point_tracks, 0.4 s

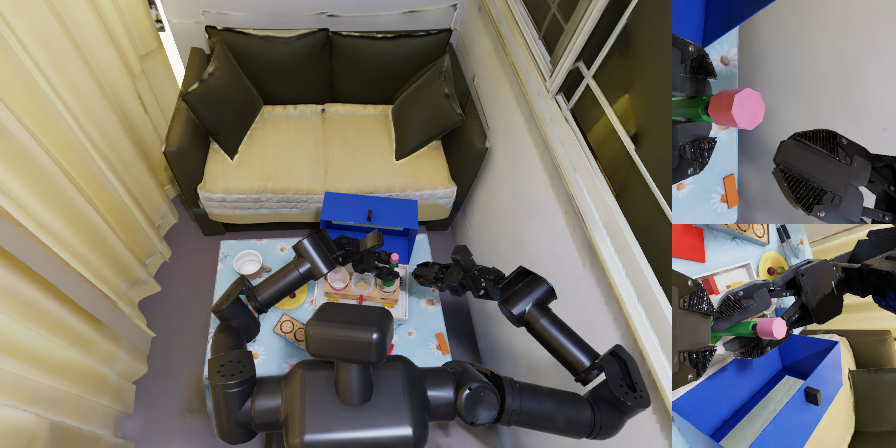R 249 147 1235, -70 -5 72, 54 -70 47, 0. L 191 146 1308, 80 30 53, 4 84 -54, 20. Camera 1392, 1 -55 -84
0: (453.2, 278.2, 1.149)
1: (416.2, 274.8, 1.230)
2: (419.1, 269.8, 1.240)
10: (367.2, 259.6, 1.245)
11: (396.0, 274.7, 1.297)
12: (394.5, 263.5, 1.319)

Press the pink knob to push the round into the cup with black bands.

0: (453.1, 278.4, 1.148)
1: (416.0, 275.0, 1.229)
2: (418.9, 270.0, 1.238)
10: (366.8, 260.9, 1.258)
11: (395.0, 273.4, 1.314)
12: (394.2, 266.9, 1.327)
